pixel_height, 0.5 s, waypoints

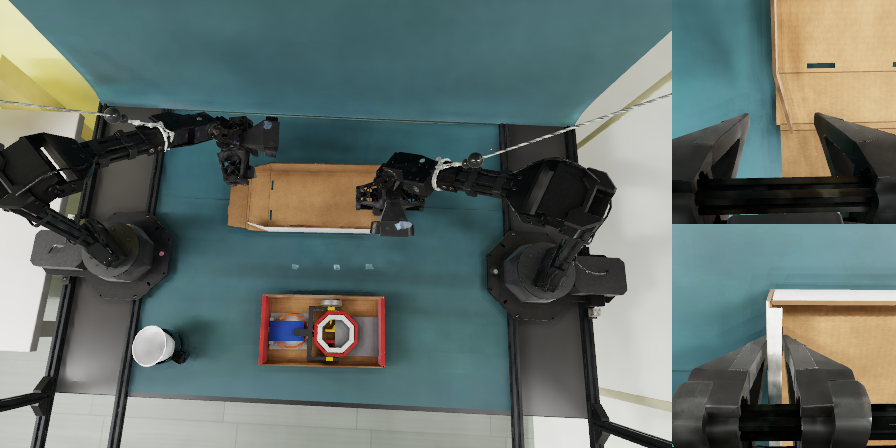R 122 1003 272, 0 98 -21, -100 1 2, 8. L -192 974 389, 27 96 -1, -2 0 -100, 50. Camera 1026, 0 97 24, 100 0 0

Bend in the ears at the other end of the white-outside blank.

R387214021500500499492 L255187032498503500501
